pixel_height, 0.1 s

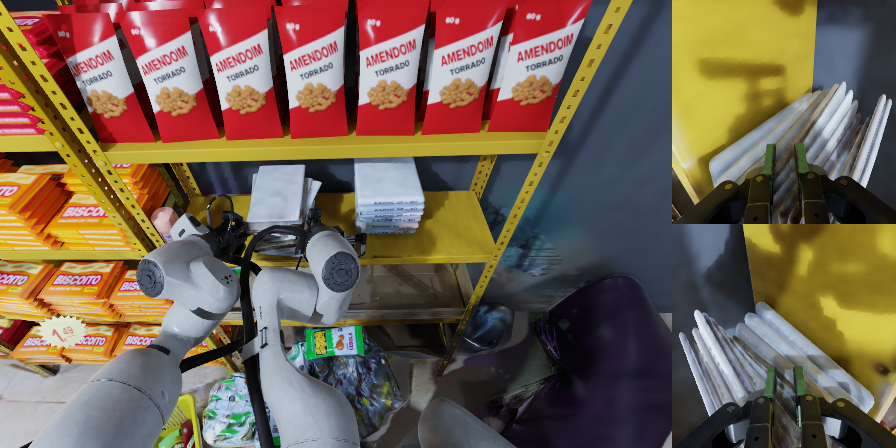R -89 675 588, -24 55 80, 0 82 -57, 19. L -265 676 586, 22 56 80, 1 -82 57, 21. Camera 752, -3 75 66, 100 3 0

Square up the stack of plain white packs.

R314227078500502499501 L244229077500500500499
